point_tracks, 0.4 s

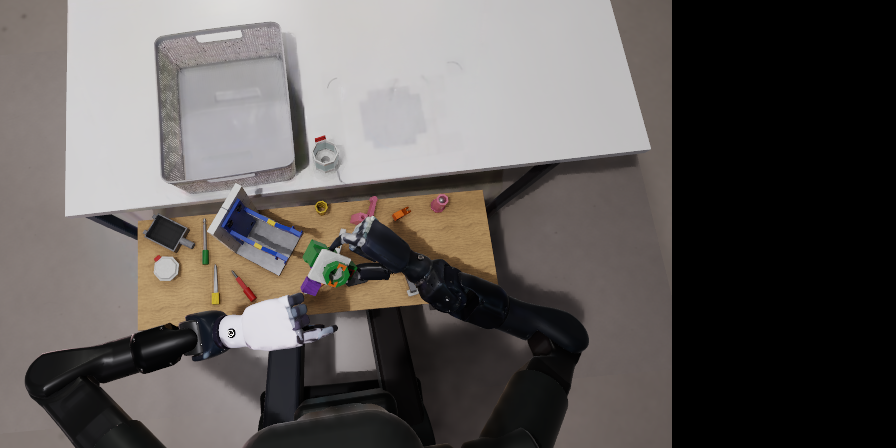R -9 60 850, -93 34 -10, -26 -85 -47, 17, tips -54 92 159, -59 132 171, -48 91 112, -66 101 104, -85 106 97. L -17 175 807, 88 -2 48, 47 -15 -87, 37, tips -5 91 163, -6 152 170, 13 109 112, 26 107 111, 47 108 113. Camera 1061, -1 -22 -97
0: (394.1, 234.3, 0.862)
1: (333.8, 266.5, 0.858)
2: (328.2, 249.4, 0.841)
3: (-0.054, 0.092, 0.159)
4: (-0.059, 0.132, 0.171)
5: (-0.048, 0.091, 0.112)
6: (-0.066, 0.101, 0.104)
7: (-0.085, 0.106, 0.097)
10: (257.3, 338.6, 0.749)
11: (334.0, 329.5, 0.783)
12: (318.5, 328.2, 0.832)
13: (-0.005, 0.091, 0.163)
14: (-0.006, 0.152, 0.170)
15: (0.013, 0.109, 0.112)
16: (0.026, 0.107, 0.111)
17: (0.047, 0.108, 0.113)

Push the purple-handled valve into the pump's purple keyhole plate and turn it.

0: (387.0, 219.7, 0.817)
1: (323.9, 250.9, 0.833)
2: (319.7, 243.5, 0.819)
10: (257.5, 338.6, 0.749)
11: (335.1, 329.7, 0.780)
12: (317.5, 328.2, 0.835)
13: (-0.005, 0.092, 0.163)
